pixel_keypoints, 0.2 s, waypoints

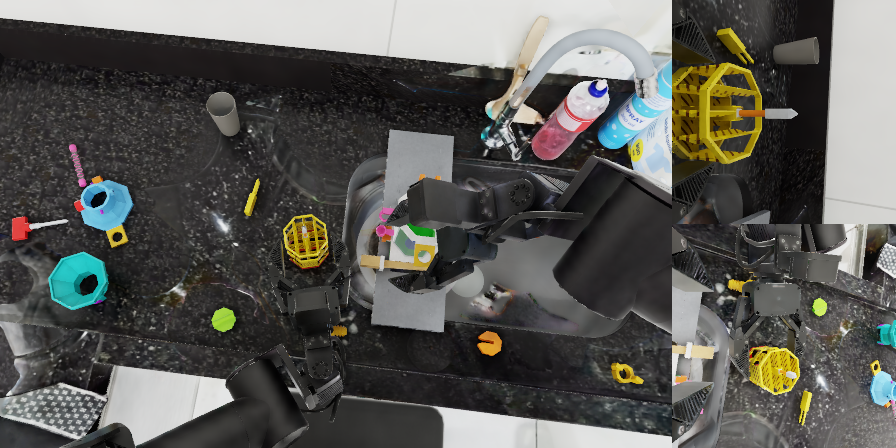R 83 41 722, -56 25 79, -2 -96 29, 79. L -52 24 876, -13 -82 56, 99 -13 4, 85. Camera 884, 0 -31 -95

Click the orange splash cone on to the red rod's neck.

R643532495577610493574505495 L478612500501514500439526500
